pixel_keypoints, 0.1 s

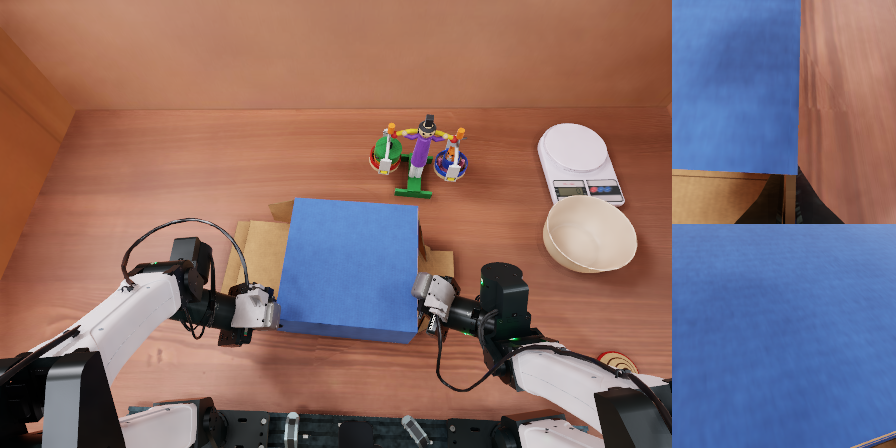R 123 135 680, -79 -15 59, 39 -87 30, 0. L -110 182 669, 74 35 58, -8 89 -44, 3. Camera 752, -4 -44 -90

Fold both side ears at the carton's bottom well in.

R630645501562633488565618491 L380627499440655501442640498
